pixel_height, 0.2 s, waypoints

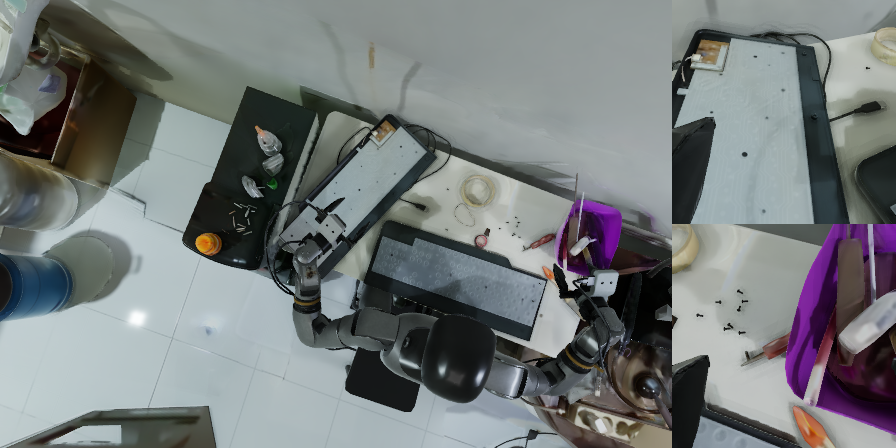R 569 1097 19, -6 63 77, 100 8 1, 82. L 35 1096 154, 68 28 68, 71 -5 -70, 82. Camera 1243, -1 99 11, 100 1 0

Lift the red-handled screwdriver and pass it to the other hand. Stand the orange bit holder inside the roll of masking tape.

R571267145497496495494 L350214149500497500500
